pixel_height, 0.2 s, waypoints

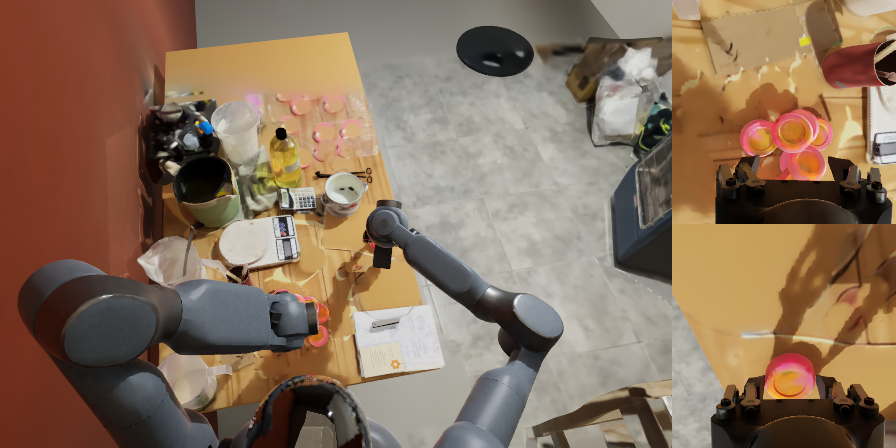R 133 1126 585, 5 93 36, -99 0 12, 53. L -117 1029 329, -10 94 34, -14 -35 93, 72. Camera 1146, 0 87 50, 100 -1 0

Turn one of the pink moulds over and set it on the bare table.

R380242018499501500515 L282316104498489495501
